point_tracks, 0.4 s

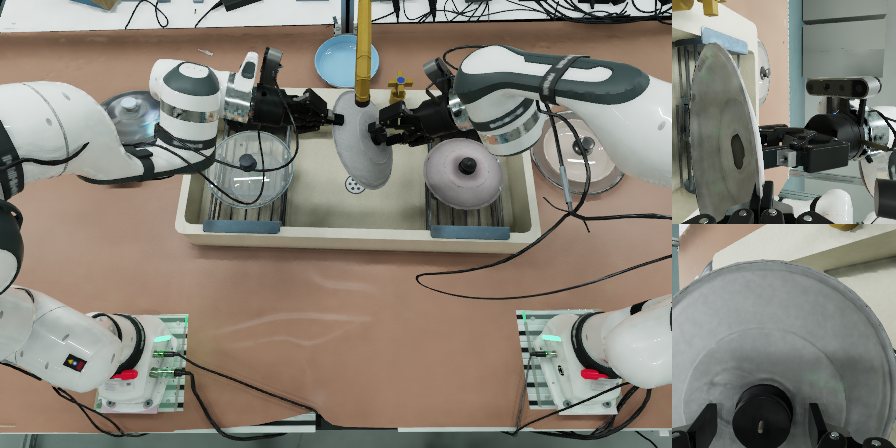R 97 -196 878, -77 13 63, 64 27 72, 68. L 4 -215 825, 96 13 25, 28 -30 -91, 3. Camera 1035, -2 -32 -95
0: (429.8, 118.8, 0.803)
1: (368.6, 126.2, 0.846)
2: (390.7, 143.4, 0.909)
10: (280.2, 108.4, 0.794)
11: (339.3, 117.1, 0.814)
12: (336.1, 123.1, 0.835)

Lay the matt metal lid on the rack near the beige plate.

0: (431.0, 118.8, 0.802)
1: (369.7, 126.1, 0.846)
2: (391.6, 143.2, 0.908)
10: (280.2, 108.4, 0.794)
11: (339.1, 117.5, 0.816)
12: (336.4, 122.8, 0.834)
